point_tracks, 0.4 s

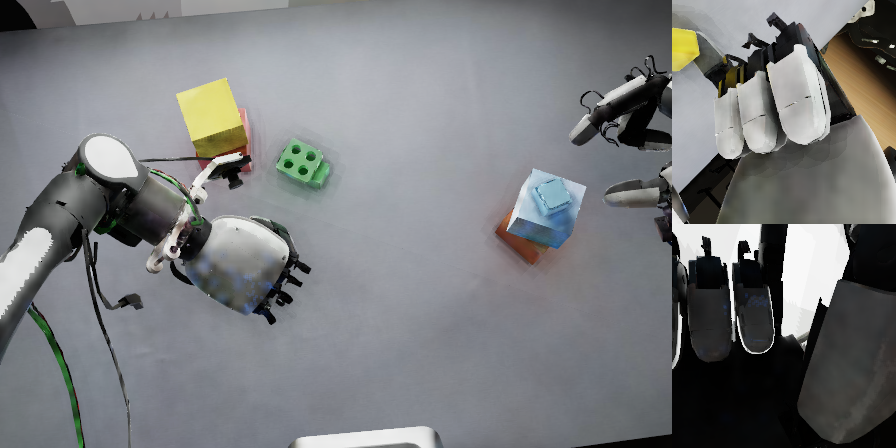R 263 -61 835, -88 31 -34, 41 88 -23, 49, tips 39 112 70, 42 37 77, 26 76 4, 40 74 -8, 53 73 -26. L -99 51 983, -12 47 87, 85 50 -15, 29, tips 37 -100 70, 36 -45 73, 20 -73 12, 33 -72 -2, 47 -71 -15. Camera 974, 0 -26 -96
0: (688.3, 130.2, 0.876)
1: (583.0, 133.5, 0.843)
2: (616.4, 193.8, 0.827)
3: (0.039, 0.112, 0.070)
4: (0.042, 0.037, 0.077)
5: (0.026, 0.076, 0.004)
6: (0.040, 0.074, -0.008)
7: (0.053, 0.073, -0.026)
10: (255.8, 218.8, 0.878)
11: (269.2, 278.2, 0.979)
12: (234.5, 257.1, 0.986)
13: (0.037, -0.100, 0.070)
14: (0.036, -0.045, 0.073)
15: (0.020, -0.073, 0.012)
16: (0.033, -0.072, -0.002)
17: (0.047, -0.071, -0.015)

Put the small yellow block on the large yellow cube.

0: (688.1, 131.2, 0.877)
1: (581.5, 132.6, 0.844)
2: (617.9, 197.7, 0.826)
3: (0.039, 0.111, 0.070)
4: (0.042, 0.037, 0.076)
10: (252.1, 208.2, 0.846)
11: (255.1, 263.9, 0.950)
12: (240.4, 255.0, 0.953)
